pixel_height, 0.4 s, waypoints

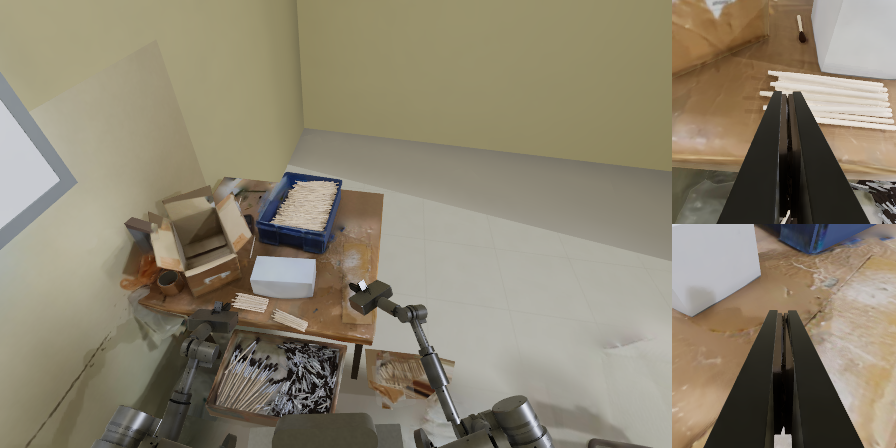R 86 1133 749, -55 48 69, 79 2 61, 0. L -405 1134 651, 9 59 80, 100 -2 -9, 0. Camera 1234, 1 71 70, 100 -2 0

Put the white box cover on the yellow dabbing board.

R329272100507479503500 L235296095510503499500
